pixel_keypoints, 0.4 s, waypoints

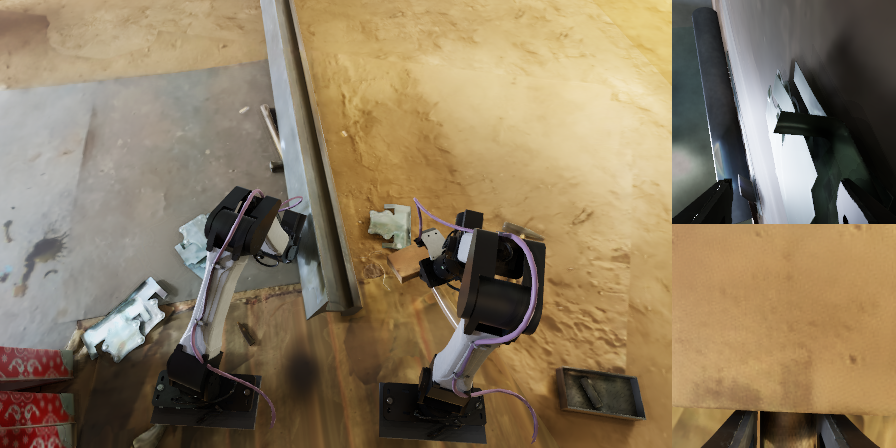R 227 123 1003, -22 29 93, 91 -27 30, 25. L -269 20 1139, -81 -26 52, 24 67 70, 44. Camera 1023, 0 -53 -85

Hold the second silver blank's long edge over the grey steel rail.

R593511462563548454566538452 L436528500410522502399498497
